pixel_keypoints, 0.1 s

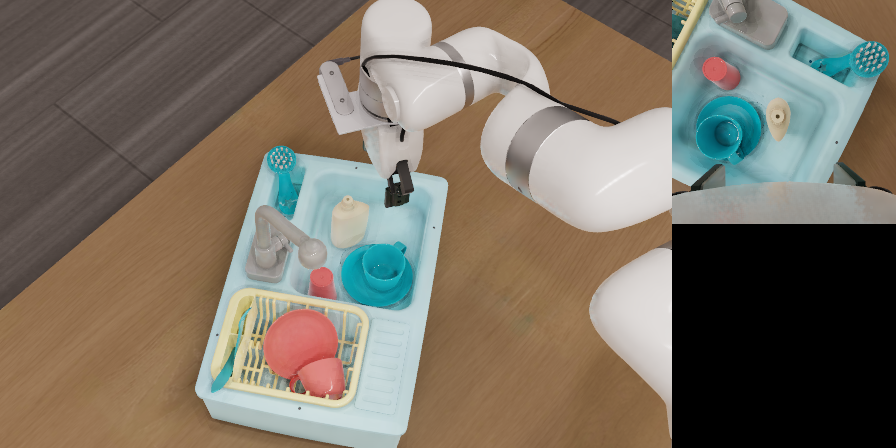R 66 -66 1309, 0 54 84, -28 -81 52, 87. Camera 1243, 0 -54 -84

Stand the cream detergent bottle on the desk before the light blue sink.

R544352503552479504530393501
